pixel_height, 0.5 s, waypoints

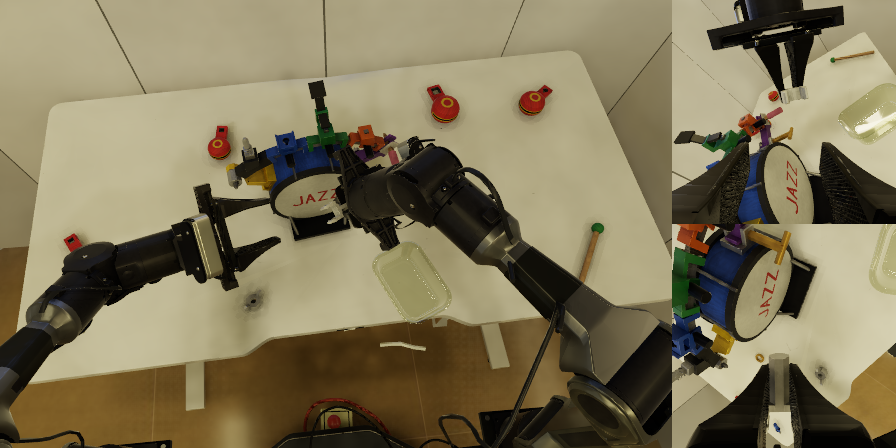R 12 630 331, -36 87 34, 46 48 -75, 13. L -101 617 296, 88 22 42, 22 60 -77, 51. Camera 868, 0 90 43, 100 1 0

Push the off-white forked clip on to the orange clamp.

R328203240503510523487 L266221250500500500499
